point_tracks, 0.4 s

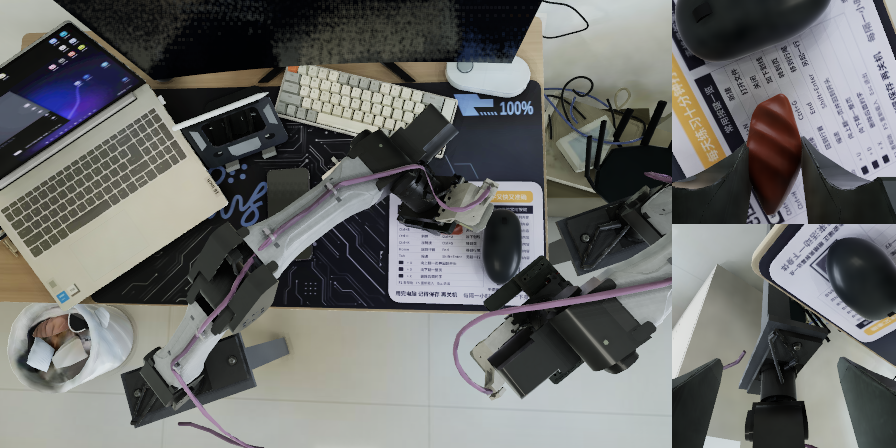R 312 110 809, 11 11 99, -63 -76 16, 86. L 174 -2 935, 66 49 57, -46 86 -21, 33. Camera 1724, -12 -14 -98
0: (581.5, 302.8, 0.690)
1: (581.1, 330.1, 0.800)
2: (529.6, 272.2, 0.817)
10: (397.8, 184.0, 0.867)
11: (435.0, 236.4, 0.929)
12: (448.2, 208.9, 0.940)

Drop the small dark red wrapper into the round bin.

0: (581.6, 302.6, 0.690)
1: (581.2, 330.3, 0.800)
2: (529.3, 271.8, 0.817)
10: (327.7, 178.4, 0.786)
11: (379.3, 225.9, 0.854)
12: (384.0, 198.1, 0.870)
